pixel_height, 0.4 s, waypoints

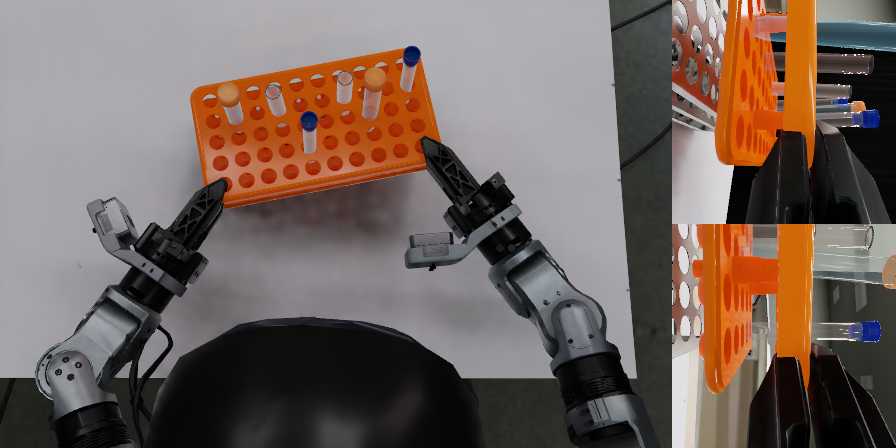R 95 651 190, -58 3 81, -2 -100 2, 3. L -115 650 145, 56 3 83, 1 -100 3, 3. Camera 798, 0 99 17, 100 0 0

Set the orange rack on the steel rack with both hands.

R422125154503498502497 L210167156504498498497
